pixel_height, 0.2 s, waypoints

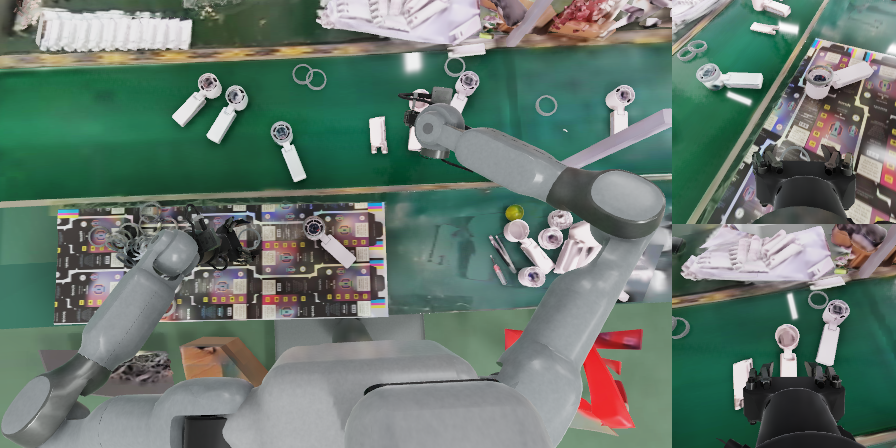R 223 1139 426, 5 91 41, 99 0 -11, 59. L -220 1188 116, 45 86 23, 45 1 -89, 80. Camera 1237, 0 99 13, 100 0 0

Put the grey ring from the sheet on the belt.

R422118097500500500501 L253237045500498500501
